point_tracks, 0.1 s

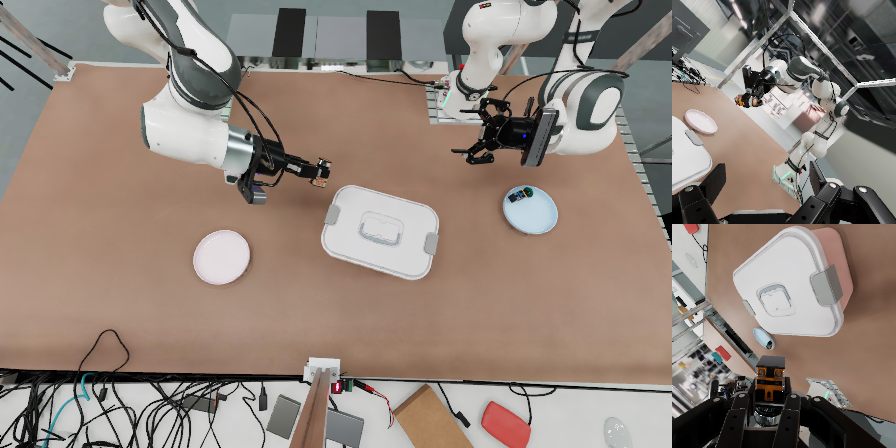R -35 -125 659, 82 11 57, -48 -40 78, 31. L 291 -225 668, -100 -4 0, 3 -90 -44, 89. Camera 933, 0 -33 -95
0: (274.0, 159.3, 0.591)
1: (326.1, 174.4, 0.639)
2: (316.7, 169.1, 0.679)
10: (505.2, 133.3, 0.667)
11: (461.0, 107.2, 0.644)
12: (450.9, 154.1, 0.691)

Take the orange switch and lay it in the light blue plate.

0: (287.1, 150.1, 0.592)
1: (338.1, 162.9, 0.637)
2: (335.0, 161.2, 0.654)
10: (505.2, 133.3, 0.667)
11: (461.0, 107.2, 0.644)
12: (451.0, 154.2, 0.691)
